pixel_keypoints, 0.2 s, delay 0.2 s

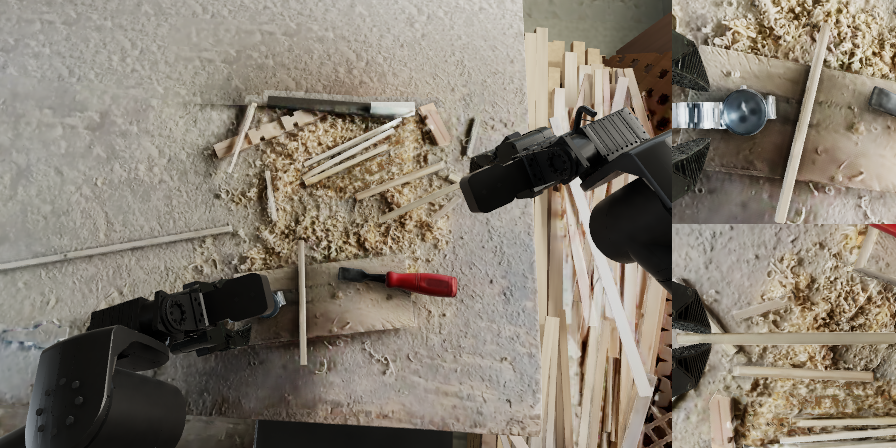R 233 -76 706, -18 3 98, -40 -92 -5, 9. L -150 142 691, 24 14 96, 27 94 -20, 41. Camera 761, -2 -21 -98

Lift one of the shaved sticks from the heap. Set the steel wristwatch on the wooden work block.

R685413498643439498639422499 L361635456408659463399596465
